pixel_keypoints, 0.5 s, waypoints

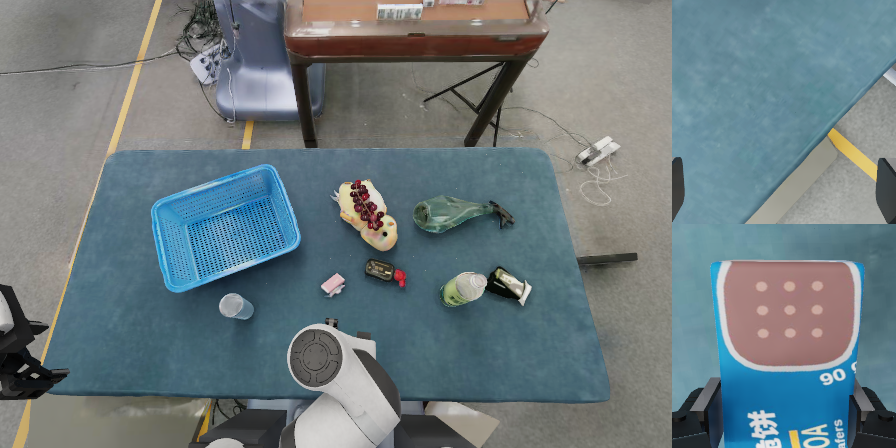R -13 286 717, 4 36 93, -11 93 -35, 50. L -475 212 538, 3 36 93, 64 71 -30, 85. Camera 872, -3 -36 -93

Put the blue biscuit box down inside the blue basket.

R443574496448572494459611499
